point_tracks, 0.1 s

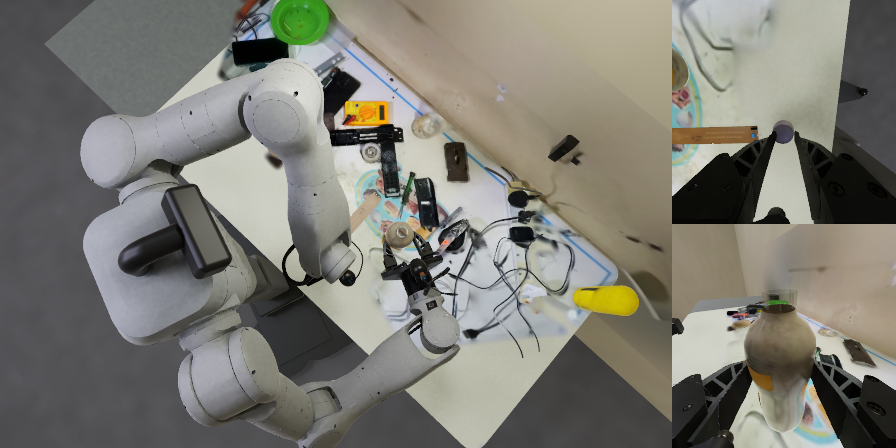R 154 24 988, -27 -83 48, 96 -29 5, 58. L -20 103 1036, -1 17 99, -68 72 -13, 29. Camera 1110, 0 -17 -99
0: (416.0, 276.9, 0.930)
1: (383.1, 238.0, 0.986)
2: (413.0, 229.0, 0.990)
10: (328.0, 260.0, 0.917)
11: (322.0, 270.5, 1.032)
12: (334.7, 256.7, 1.039)

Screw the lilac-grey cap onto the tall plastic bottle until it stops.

0: (415.9, 276.4, 0.931)
1: (390.6, 235.3, 0.988)
2: (404.9, 230.9, 0.989)
10: (328.6, 247.4, 0.866)
11: (323.6, 259.3, 0.982)
12: (335.2, 246.1, 0.987)
